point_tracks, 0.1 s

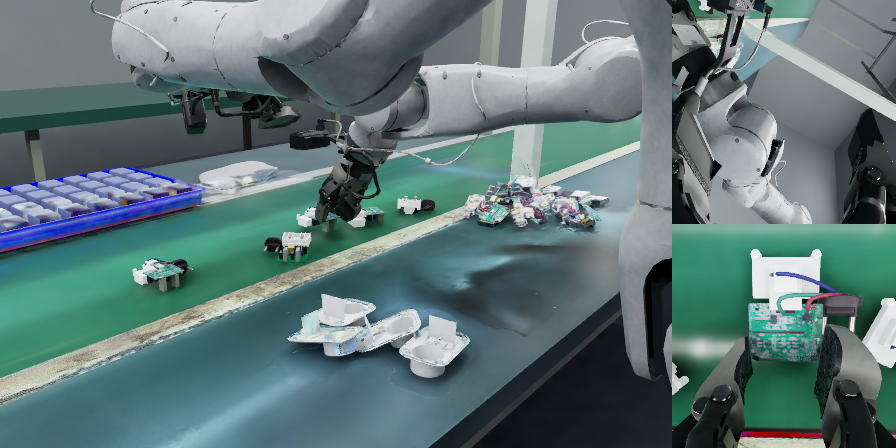R -11 -17 1089, -40 68 62, 69 -22 69, 44. L -83 -205 931, 51 4 86, -20 -97 16, 91. Camera 355, 0 -95 -31
0: (358.2, 165.0, 1.015)
1: (317.0, 218.6, 1.067)
2: (341.9, 211.0, 1.111)
10: (229.9, 69.1, 0.827)
11: (274.8, 55.7, 0.940)
12: (288.7, 123.6, 0.922)

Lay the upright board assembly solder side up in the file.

0: (357.5, 168.1, 1.016)
1: (319.0, 220.6, 1.072)
2: (338.3, 214.8, 1.106)
10: (229.9, 69.0, 0.827)
11: (274.6, 55.5, 0.940)
12: (288.5, 123.9, 0.921)
